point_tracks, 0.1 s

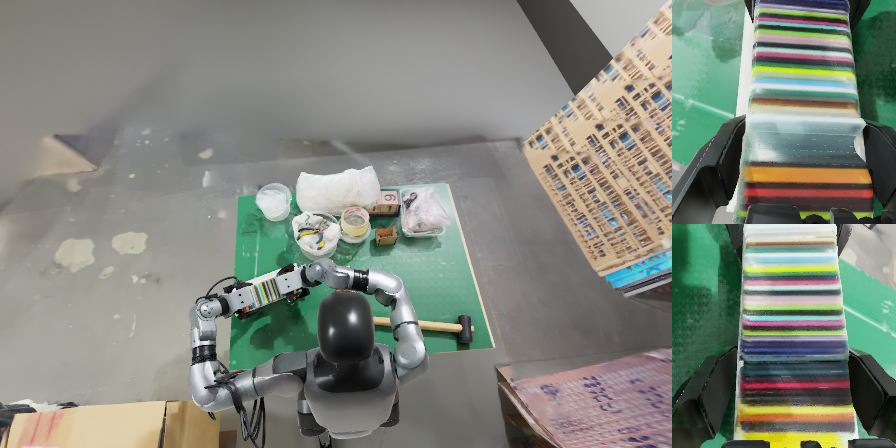R -158 187 1060, -72 38 58, -35 -92 17, 68. L -242 216 1046, 59 -6 81, 34 92 -18, 68. Camera 1052, 0 -51 -86
0: (310.4, 274.7, 0.991)
1: (287.9, 300.8, 1.053)
2: (278.5, 272.7, 1.068)
10: (219.2, 307.4, 0.949)
11: (258.5, 311.7, 1.038)
12: (249.5, 283.0, 1.054)

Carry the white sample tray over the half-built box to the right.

0: (312.8, 277.9, 0.978)
1: (286.4, 294.2, 1.047)
2: (283.1, 278.2, 1.056)
10: (218.7, 300.6, 0.953)
11: (256.9, 301.5, 1.040)
12: (253.7, 285.1, 1.049)
